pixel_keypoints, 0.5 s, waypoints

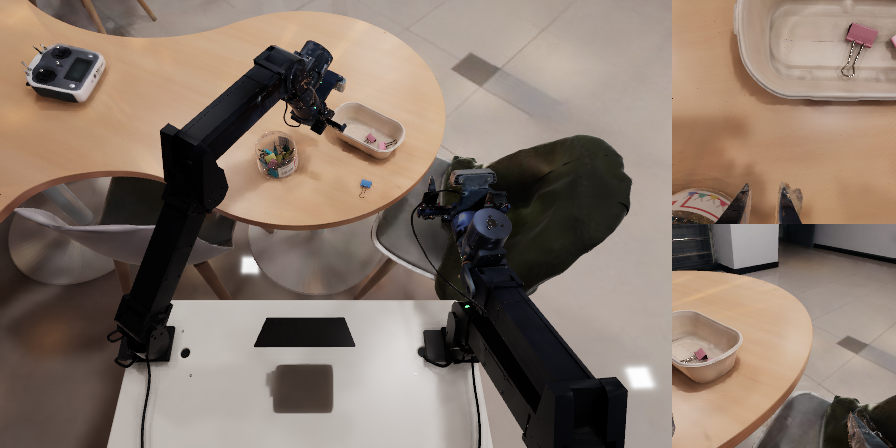R 239 -85 824, -5 -79 61, 100 -2 5, 87. L -42 -227 949, 20 18 96, 81 52 -26, 14. Camera 826, 3 -49 -87

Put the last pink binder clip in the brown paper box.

R632508500591438500645437500 L440317485455376481440362482
